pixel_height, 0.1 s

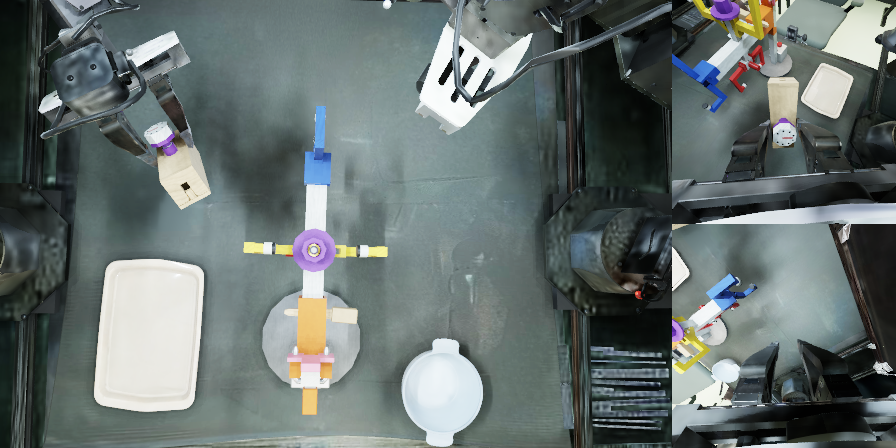R 128 435 174, -14 99 5, 53 3 85, 27. L -169 516 122, 36 66 -66, -87 0 -49, 37. Camera 699, 5 100 7, 100 -5 0

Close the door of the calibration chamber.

R440080266502501500501 L166179174511514515463
